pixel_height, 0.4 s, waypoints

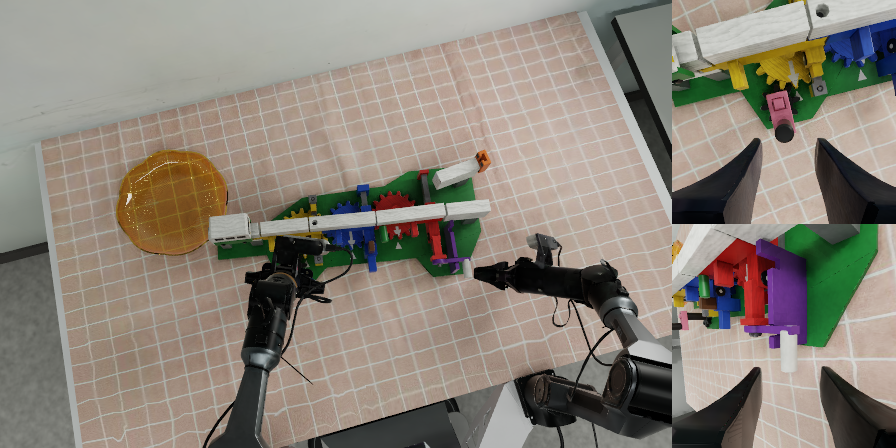R 310 1094 185, -71 68 19, 70 71 7, 44. L -88 1039 171, 4 95 30, 99 0 -14, 41. Camera 1180, 0 97 26, 100 0 0

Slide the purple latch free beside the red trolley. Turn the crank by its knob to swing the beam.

R473274067502501503499 L289273117500500500499
